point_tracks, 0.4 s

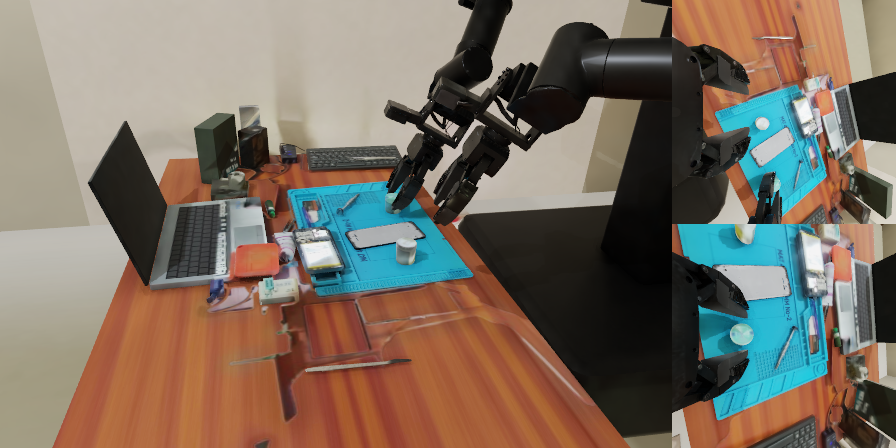R 127 -53 1188, -49 77 40, -5 -48 87, 61. L 176 -22 909, -49 72 50, 17 -48 86, 62. Camera 555, -1 -88 -48
0: (420.6, 157.9, 1.140)
1: (394.0, 209.0, 1.153)
2: (389.1, 193.3, 1.224)
10: (479.0, 158.2, 0.849)
11: (436.2, 201.1, 0.944)
12: (436.2, 222.7, 0.874)

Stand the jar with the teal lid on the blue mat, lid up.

0: (428.4, 141.8, 1.124)
1: (401.4, 193.9, 1.136)
2: (395.9, 178.7, 1.208)
10: (479.0, 158.1, 0.849)
11: (436.2, 201.0, 0.944)
12: (436.1, 222.5, 0.874)
